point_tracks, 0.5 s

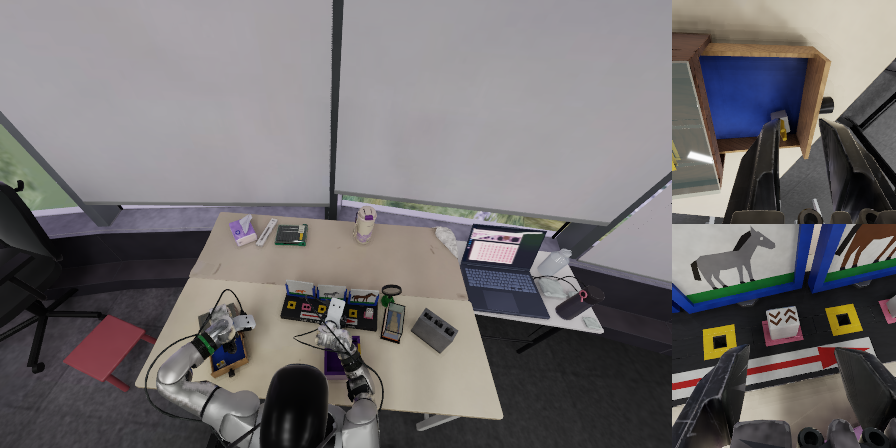R 2 332 969, 18 -6 98, 95 26 -16, 54. L -338 404 863, -1 81 58, 51 50 -69, 25. Camera 1019, 3 -67 -74
0: (329.6, 329.2, 0.851)
1: (326.9, 311.4, 0.975)
2: (346.2, 317.8, 0.963)
10: (223.6, 326.2, 0.793)
11: (234.0, 353.5, 0.847)
12: (230.7, 342.2, 0.878)

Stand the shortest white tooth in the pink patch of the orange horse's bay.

0: (329.6, 329.3, 0.851)
1: (326.6, 311.5, 0.975)
2: (346.2, 318.0, 0.963)
10: (223.5, 338.5, 0.819)
11: (225.1, 365.1, 0.871)
12: (218.7, 355.0, 0.891)
